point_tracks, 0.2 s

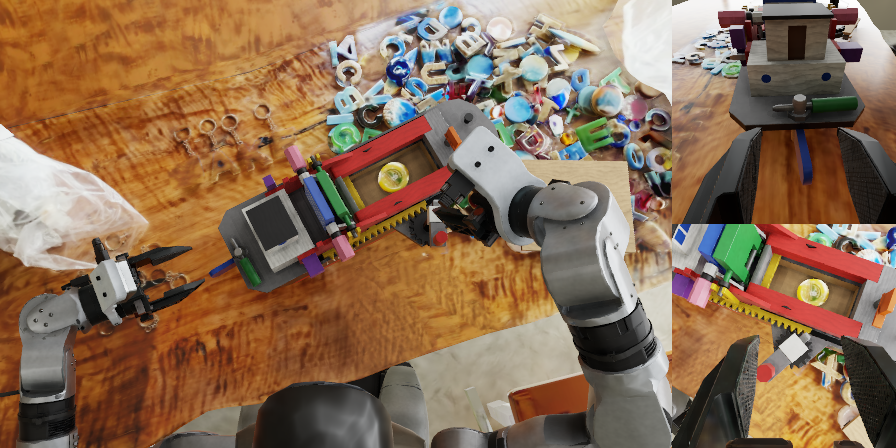R 129 -29 648, -47 -18 86, 66 -72 21, 44. L -184 55 748, 89 -35 29, 41 89 -19, 40. Camera 846, 0 -23 -97
0: (537.0, 215.2, 0.545)
1: (435.0, 218.5, 0.641)
2: (471.1, 176.6, 0.655)
10: (94.4, 304.5, 0.712)
11: (199.0, 289.1, 0.742)
12: (181.5, 246.0, 0.753)

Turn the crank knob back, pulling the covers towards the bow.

0: (547.7, 226.0, 0.541)
1: (441.1, 228.5, 0.636)
2: (474.3, 183.7, 0.649)
10: (94.6, 304.4, 0.713)
11: (199.1, 289.1, 0.742)
12: (181.7, 246.0, 0.753)
